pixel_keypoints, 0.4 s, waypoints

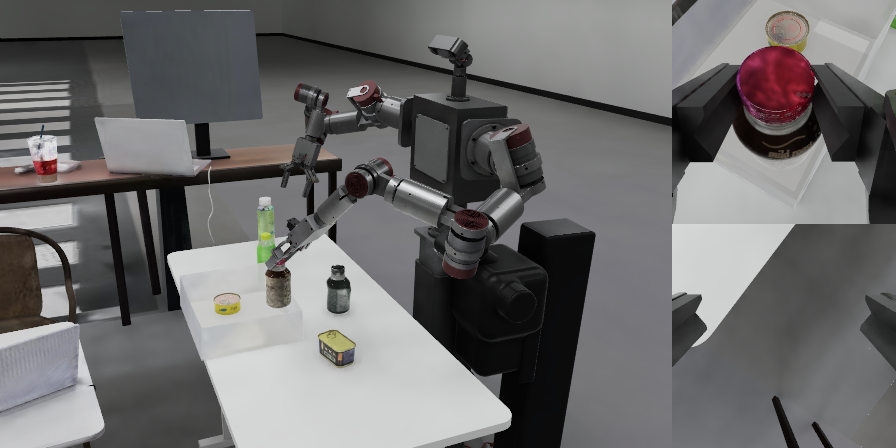R -154 -112 2338, -31 92 25, -84 -39 38, 82. L -147 92 1622, -56 51 65, 62 -26 74, 38. Camera 853, 0 -94 -34

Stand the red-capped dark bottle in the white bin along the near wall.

R467408500469462500446446500 L469557516447589507442593525
